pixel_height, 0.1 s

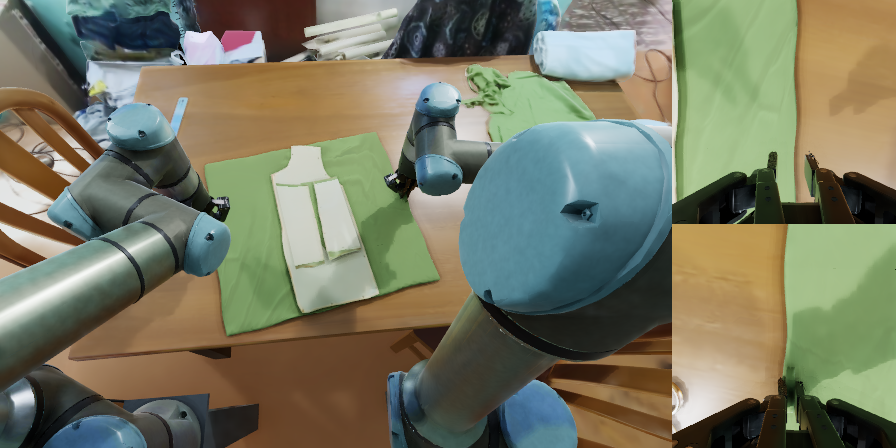R 202 727 467, 0 100 1, -96 1 -27, 9. L -260 661 323, 0 100 -1, -96 0 -27, 28. Camera 749, 3 89 46, 100 -3 0

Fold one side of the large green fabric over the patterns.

R403194020499500500491 L208228088500500500499
